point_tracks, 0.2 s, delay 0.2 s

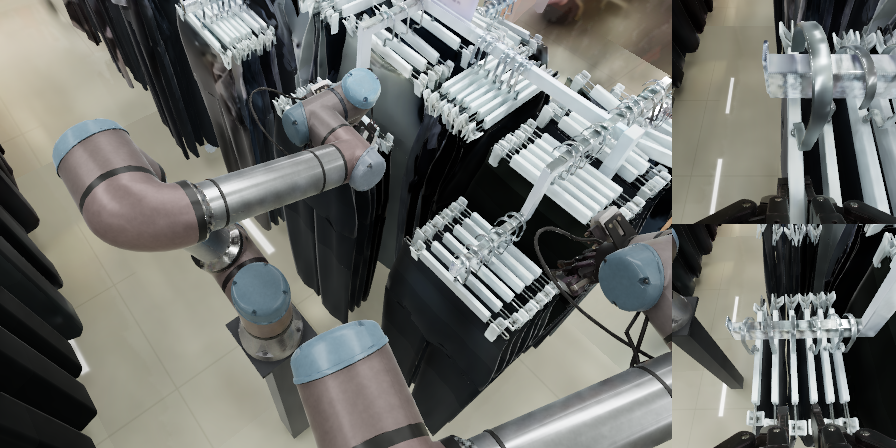R 400 84 909, -29 18 94, 78 -52 34, 21. L -35 -199 1265, -27 20 94, 79 -51 34, 13. Camera 2127, 0 -55 -84
0: (616.2, 264.3, 0.796)
1: (554.2, 277.7, 0.902)
2: (568.8, 265.0, 0.916)
10: (335.0, 124.5, 1.153)
11: (327.1, 140.3, 1.271)
12: (316.3, 146.4, 1.260)

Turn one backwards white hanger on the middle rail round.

0: (616.2, 264.4, 0.796)
1: (554.3, 277.7, 0.902)
2: (568.7, 265.1, 0.916)
10: (333.3, 123.0, 1.155)
11: (323.7, 139.9, 1.272)
12: (317.1, 143.6, 1.265)
